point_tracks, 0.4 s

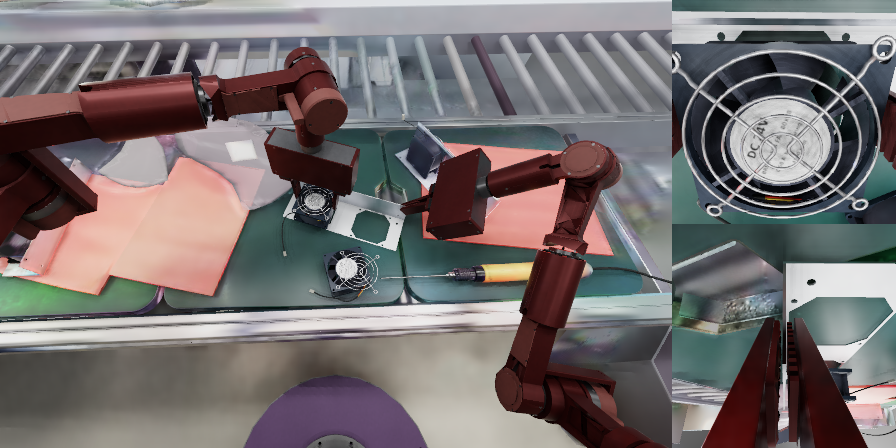R 155 -34 624, -61 18 77, -33 83 -45, 2. L -42 -58 638, -1 48 88, 95 29 -15, 80. Base. Head 0 62. Camera 584, 0 -48 -88
0: (461.1, 193.9, 0.532)
1: (409.5, 204.2, 0.629)
2: (407.3, 212.6, 0.619)
10: (313.1, 160.8, 0.532)
11: (338.2, 203.7, 0.630)
12: (295.5, 191.3, 0.645)
base: (0.000, 0.000, 0.000)
head: (0.001, 1.079)

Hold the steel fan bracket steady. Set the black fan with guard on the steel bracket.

0: (461.3, 194.0, 0.532)
1: (409.5, 204.6, 0.629)
2: (407.5, 212.1, 0.620)
10: (313.9, 160.8, 0.536)
11: (336.2, 202.7, 0.635)
12: (298.7, 191.8, 0.648)
head: (0.000, 1.077)
